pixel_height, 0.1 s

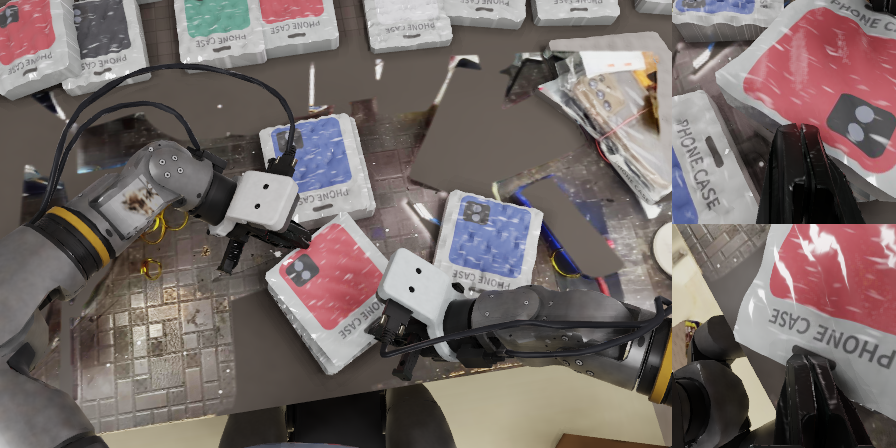R 42 597 73, -68 74 5, 40 31 86, 0. L -31 591 167, 77 59 -23, -29 1 -96, 0. Camera 674, 0 95 30, 100 0 0

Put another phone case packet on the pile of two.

R367328075504502502500 L302252071498503501500
